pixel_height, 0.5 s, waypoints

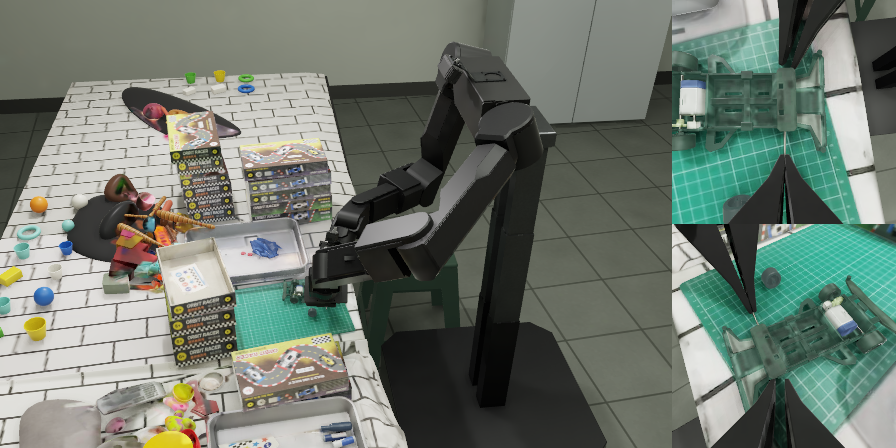R -16 1206 1506, -32 59 -74, -91 2 40, 7. L -23 1201 1415, 0 87 48, 100 0 -1, 1. Camera 1222, 0 56 83, 100 0 0

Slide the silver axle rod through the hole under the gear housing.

R330282018501501500499 L327300020502501500499
